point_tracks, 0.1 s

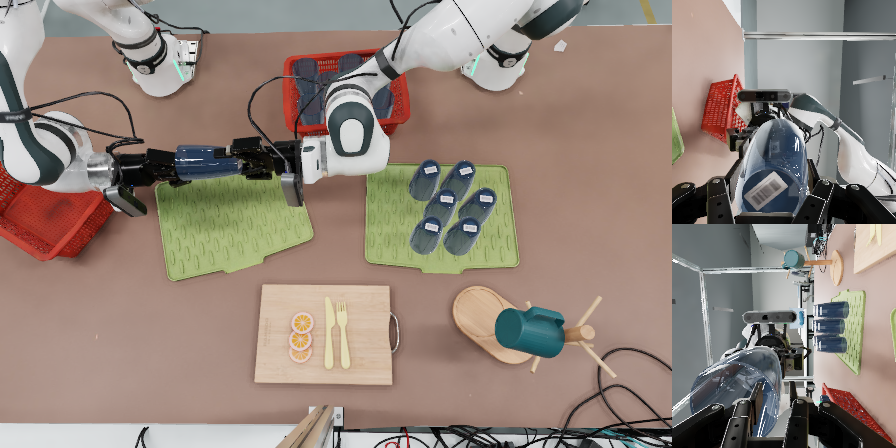R -305 -125 890, 100 -4 -5, 6 35 93, 30. L -244 -134 858, -100 5 1, -2 -35 -93, 66. Camera 1040, -3 -35 -93
0: (145.9, 170.0, 0.897)
1: (194.0, 161.9, 0.867)
2: (202.8, 172.9, 0.914)
10: (277.7, 158.8, 0.857)
11: (215.6, 150.9, 0.818)
12: (227.3, 171.1, 0.899)

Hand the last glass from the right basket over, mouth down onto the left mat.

0: (136.2, 170.2, 0.898)
1: (183.2, 161.3, 0.865)
2: (193.6, 173.3, 0.917)
10: (290.4, 157.4, 0.856)
11: (231.5, 154.3, 0.836)
12: (237.1, 165.0, 0.878)
